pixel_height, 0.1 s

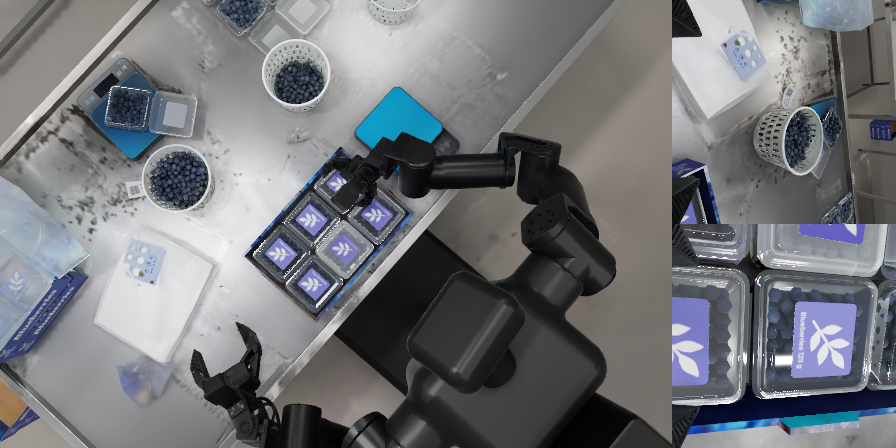R 8 1399 168, -37 91 -17, -74 -18 65, 103. L -267 1165 -179, -45 58 68, 83 1 55, 103. Camera 1456, 0 100 5, 100 0 0

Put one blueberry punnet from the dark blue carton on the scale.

R339191053500500500500
